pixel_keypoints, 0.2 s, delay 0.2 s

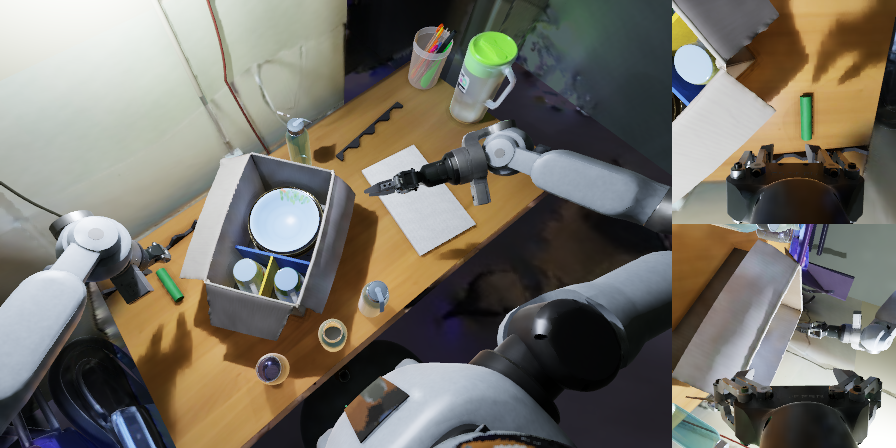R 67 -64 755, -94 27 19, -19 2 -98, 102. L -409 97 805, -14 20 97, -80 56 -23, 43. Camera 963, 0 -39 -92

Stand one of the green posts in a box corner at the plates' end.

R585431500533458504528453496 L303565571312580562333560560
